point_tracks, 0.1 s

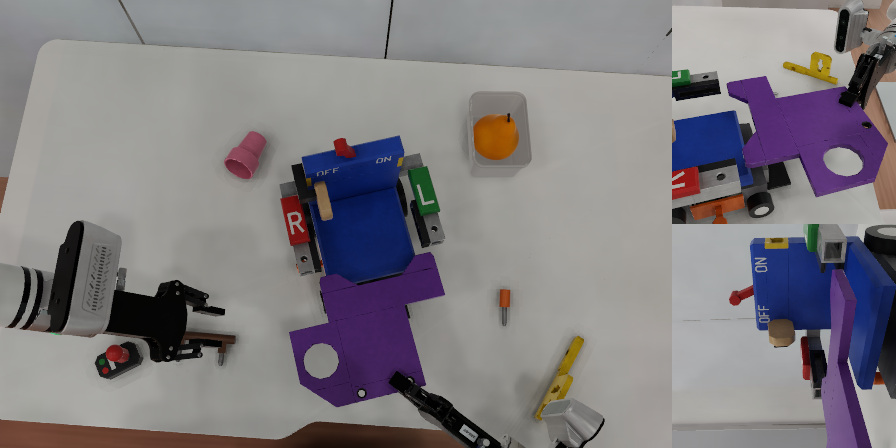R 77 193 782, -80 -57 18, 0 30 95, 8. L -147 118 741, 71 24 67, -5 95 -29, 32. Camera 920, 0 -30 -95
0: (482.9, 445.8, 0.760)
1: (400.7, 382.3, 0.769)
2: (398.5, 383.9, 0.796)
10: (109.6, 311.3, 0.661)
11: (205.5, 349.7, 0.733)
12: (210.2, 304.3, 0.749)

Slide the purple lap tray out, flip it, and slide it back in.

0: (481.3, 442.3, 0.760)
1: (398.6, 379.6, 0.772)
2: (397.1, 380.7, 0.791)
10: (109.7, 311.3, 0.661)
11: (205.6, 349.8, 0.733)
12: (210.3, 304.3, 0.749)
